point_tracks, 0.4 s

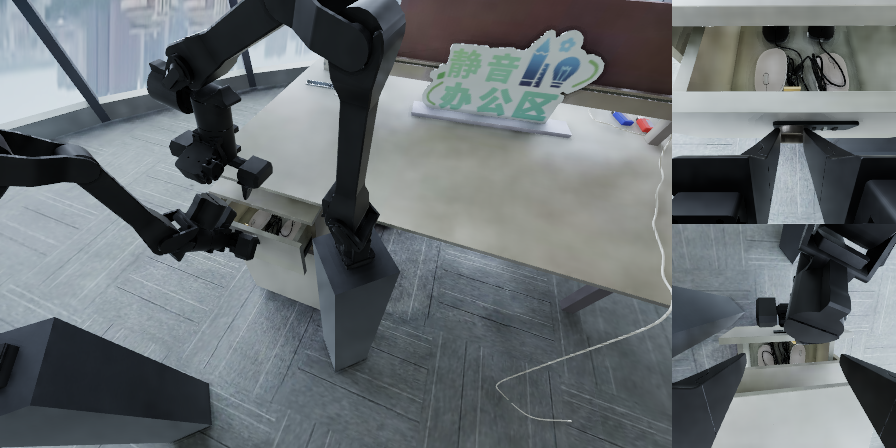R -227 -78 556, -16 64 75, -92 -38 12, 85. L -273 40 743, 22 4 97, 93 28 -23, 15. Camera 471, 0 -63 -78
0: (217.9, 135.4, 0.466)
1: (249.6, 195.8, 0.550)
2: (206.0, 177.6, 0.563)
10: (208.8, 238.9, 0.626)
11: (243.8, 240.1, 0.739)
12: (233.0, 236.4, 0.747)

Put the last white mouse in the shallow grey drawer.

0: (226.7, 123.5, 0.469)
1: (257.2, 185.4, 0.552)
2: (213.4, 167.5, 0.566)
10: (208.8, 238.9, 0.626)
11: (241.4, 239.3, 0.741)
12: (235.3, 237.2, 0.745)
